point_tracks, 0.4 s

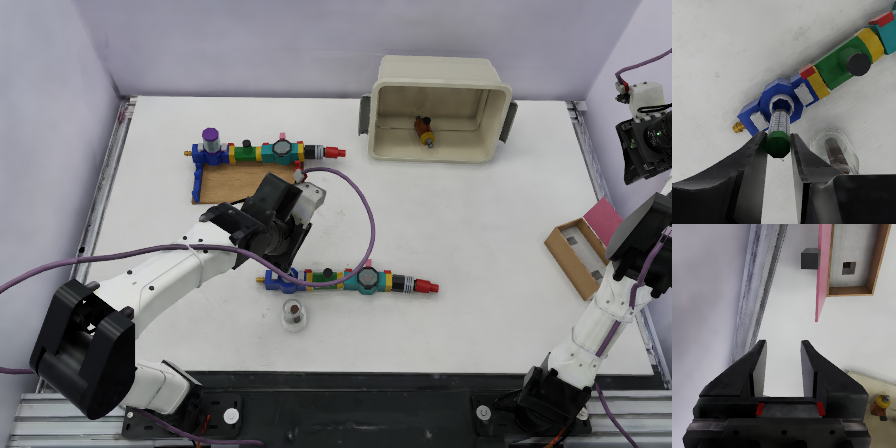R 560 -94 949, -2 22 98, -95 29 -8, 34. L -95 65 948, 24 10 97, 86 44 -26, 16. Camera 954, 1 -52 -85
0: (681.3, 150.4, 0.832)
1: (650.6, 169.4, 0.951)
2: (624.3, 177.7, 0.947)
10: (259.8, 256.6, 0.832)
11: (293.0, 263.3, 0.943)
12: (277.0, 254.4, 0.952)

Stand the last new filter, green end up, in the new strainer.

0: (680.3, 156.4, 0.839)
1: (647.1, 178.3, 0.959)
2: (621.6, 185.4, 0.951)
10: (259.8, 256.6, 0.832)
11: (289.4, 261.3, 0.945)
12: (280.4, 256.3, 0.950)
